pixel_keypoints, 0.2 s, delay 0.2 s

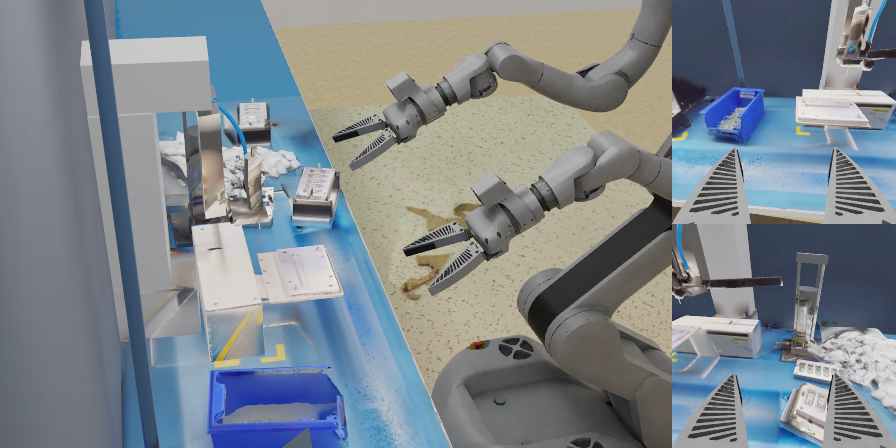R 21 -161 2099, -87 50 3, -27 -52 81, 119. L 153 82 1712, -85 52 2, -28 -49 83, 119. Base. Camera 1143, 0 -86 -52

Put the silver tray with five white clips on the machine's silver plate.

R556351500 L641516500 B519498517
